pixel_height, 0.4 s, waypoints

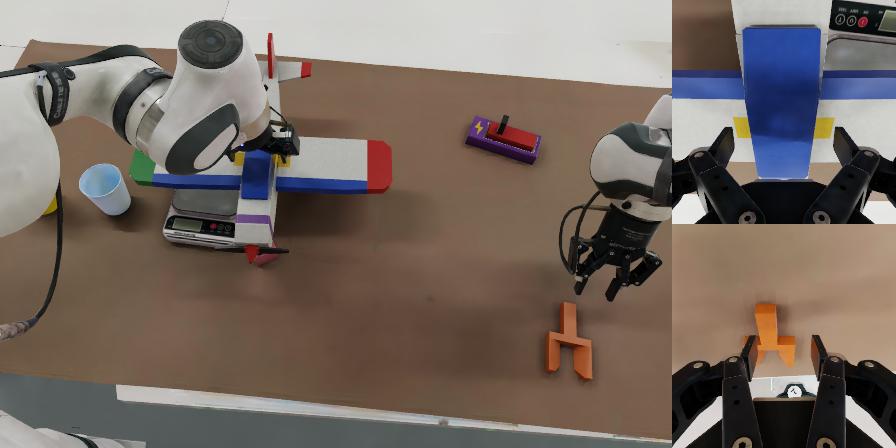R 462 790 319, -11 87 -47, 98 0 -22, 50. L -124 702 532, 2 96 27, -100 1 3, 88. Camera 856, 2 87 49, 100 -2 0

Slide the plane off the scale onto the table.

R594291066500500500499 L260156138502499502500
